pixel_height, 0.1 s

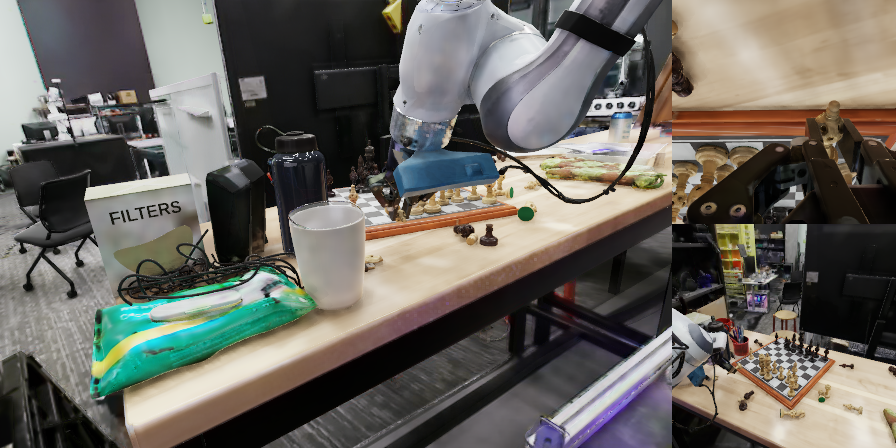R 96 203 635, -10 86 50, -98 0 -21, 20. Camera 266, -3 32 95, 100 8 0

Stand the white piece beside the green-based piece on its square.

R399212063500500500480
